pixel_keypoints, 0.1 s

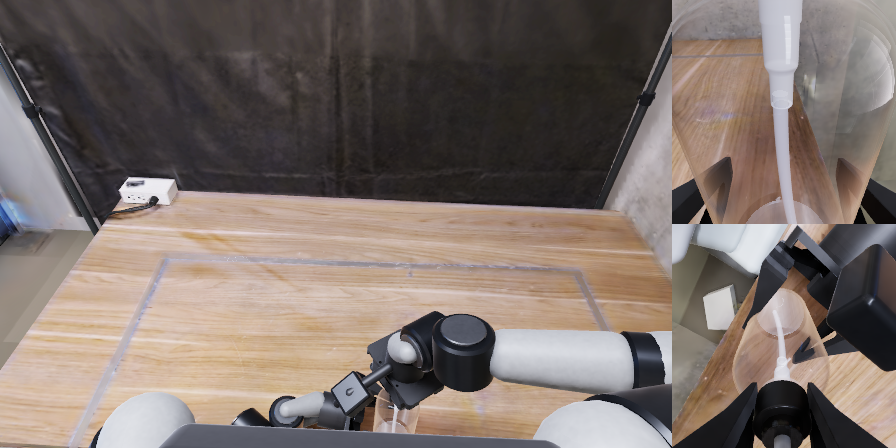R 95 263 658, -2 75 67, -50 -58 64, 29. L 106 340 726, 98 19 -5, -17 66 -74, 63. Camera 795, 2 -75 -67

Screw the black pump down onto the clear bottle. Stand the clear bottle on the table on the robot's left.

R570692499568774501554736498 L493777500561818521562781480
